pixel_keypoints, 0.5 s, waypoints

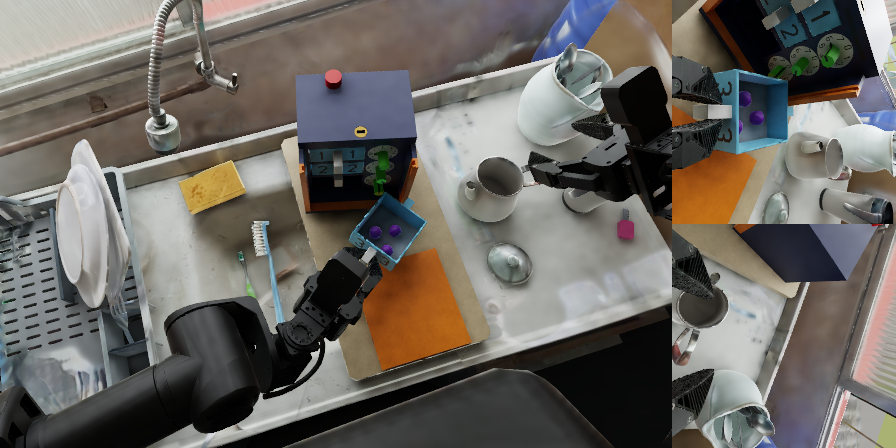R 317 -121 720, -23 -34 91, 82 -57 0, 70. L 49 56 793, 44 -41 80, 79 59 -13, 14. Camera 874, 0 -35 -94

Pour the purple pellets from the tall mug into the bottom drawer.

R831459541736451538804410543 L549616460577561473566551471
